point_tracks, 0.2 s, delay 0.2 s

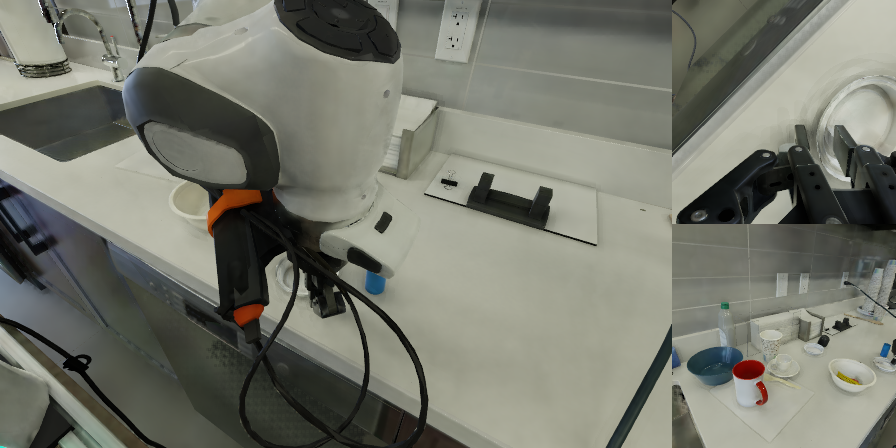R -28 90 459, -9 59 80, -28 -79 55, 22. Camera 383, 1 -78 -63
0: (319.3, 242.1, 0.362)
1: (318.9, 304.7, 0.447)
2: (311.2, 276.9, 0.470)

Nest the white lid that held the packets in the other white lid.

0: (318.4, 242.9, 0.362)
1: (317.8, 304.7, 0.448)
2: (310.6, 278.4, 0.470)
